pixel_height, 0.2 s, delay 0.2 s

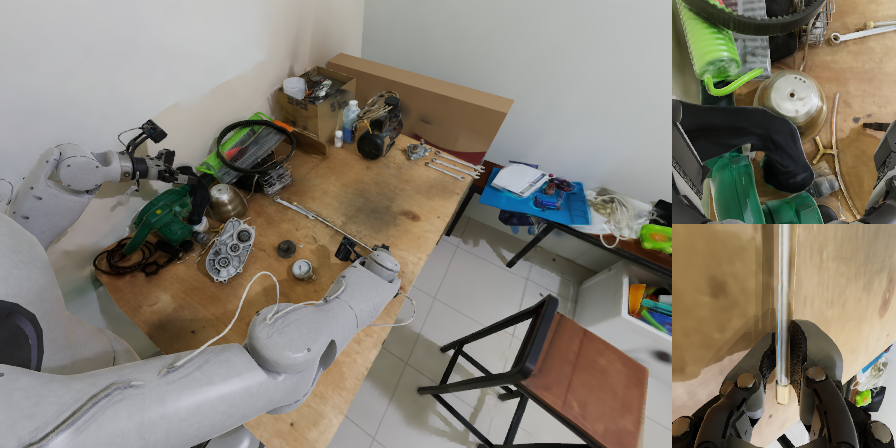R 136 751 453, 16 72 67, 43 -67 61, 9. L -444 548 623, 57 56 59, 73 -1 -69, 121. Camera 770, 0 79 61, 100 0 0

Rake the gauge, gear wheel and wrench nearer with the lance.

R377251017501504501491
